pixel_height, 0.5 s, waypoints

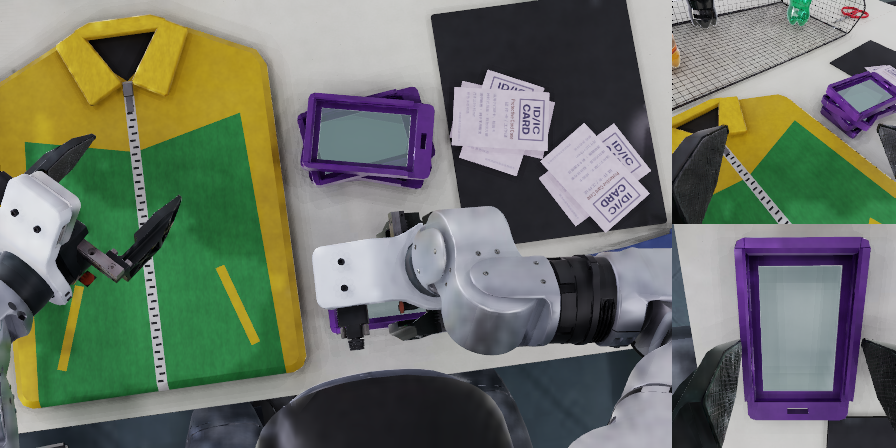R 48 945 92, -26 97 -4, -12 1 99, 66. L -160 847 169, 58 33 74, 81 -10 -58, 82. Camera 987, 0 99 15, 100 0 0

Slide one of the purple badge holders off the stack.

R392297020501499500486
